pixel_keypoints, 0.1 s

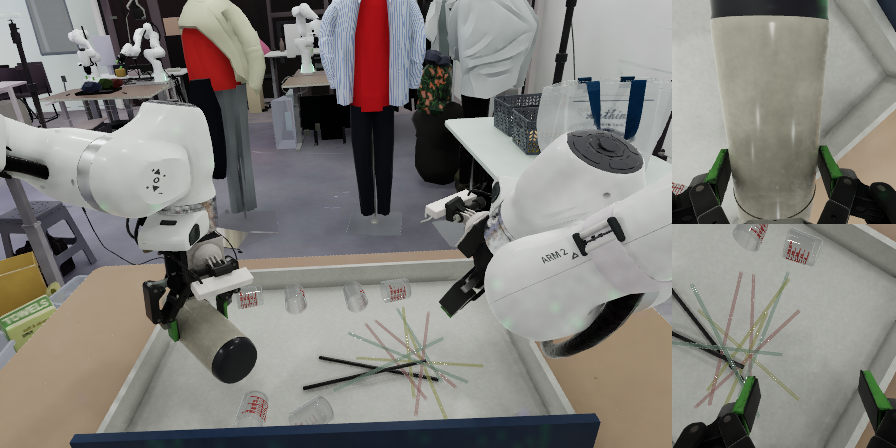R 207 113 702, -13 54 83, 78 -45 42, 81. L -216 163 704, -2 93 37, -74 24 -63, 73. Camera 556, -7 -89 -45

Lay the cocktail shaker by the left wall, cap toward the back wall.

L351558494340666520374652475
